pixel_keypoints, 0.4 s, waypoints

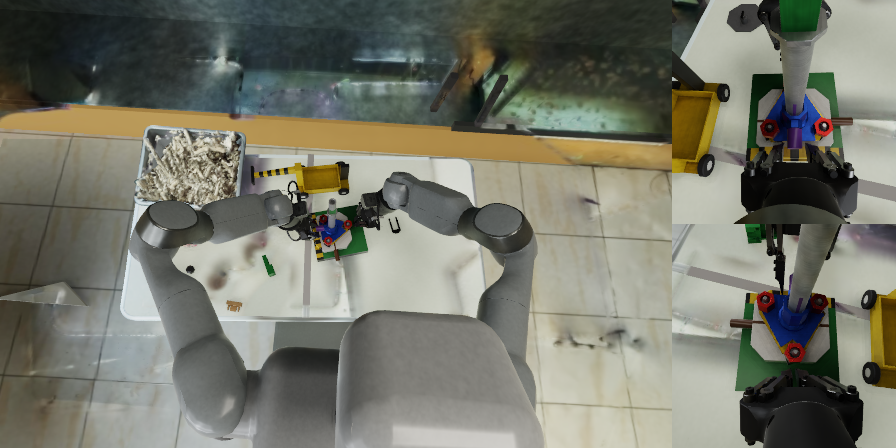R 63 2 1397, -37 32 87, -24 -94 25, 9. L -61 25 1376, 40 21 89, 19 93 -30, 34. Camera 1388, 1 -31 -95

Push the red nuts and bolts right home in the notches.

R533483499518505500517498498 L465500500483525499479498501
